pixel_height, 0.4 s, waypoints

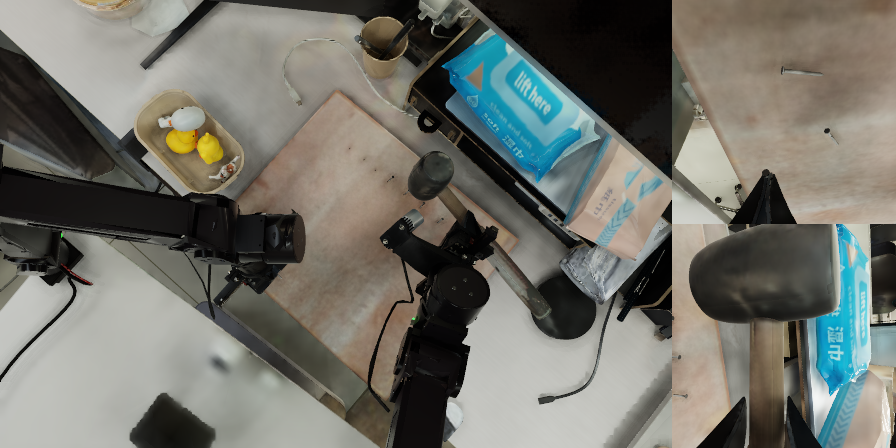R 183 877 161, 31 51 80, 44 -82 35, 20. L -90 967 102, 21 97 -14, 67 -4 74, 1. Camera 1022, 0 98 18, 100 0 0

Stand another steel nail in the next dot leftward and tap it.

R465223145500500500480 L281262066515515497499
